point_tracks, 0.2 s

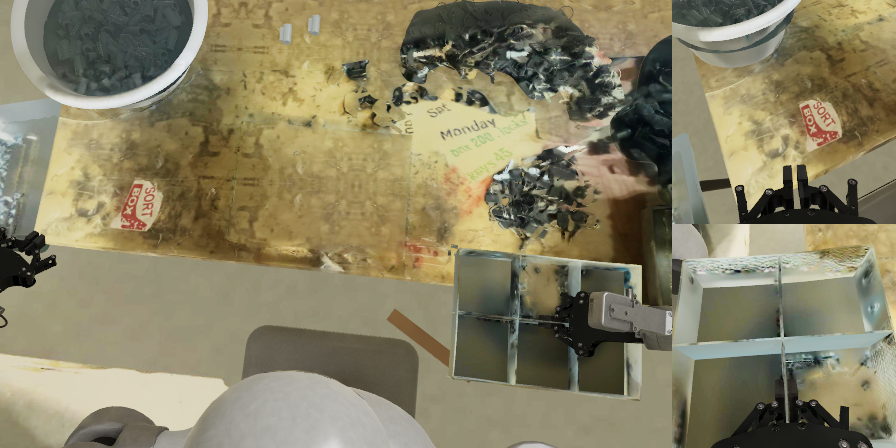R 314 145 858, -72 7 70, 11 -97 21, 3. L -437 25 841, 37 -58 73, 89 45 -9, 4. Camera 958, 0 -21 -98
0: (635.2, 326.5, 0.774)
1: (547.8, 329.7, 0.855)
2: (548.3, 314.3, 0.860)
10: (-33.8, 296.6, 0.754)
11: (42.1, 245.1, 0.840)
12: (28.1, 237.6, 0.842)

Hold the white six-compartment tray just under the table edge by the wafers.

0: (641.2, 336.1, 0.777)
1: (553.5, 337.5, 0.858)
2: (554.0, 323.9, 0.862)
10: (-33.8, 296.6, 0.754)
11: (41.8, 245.0, 0.840)
12: (28.5, 237.9, 0.843)
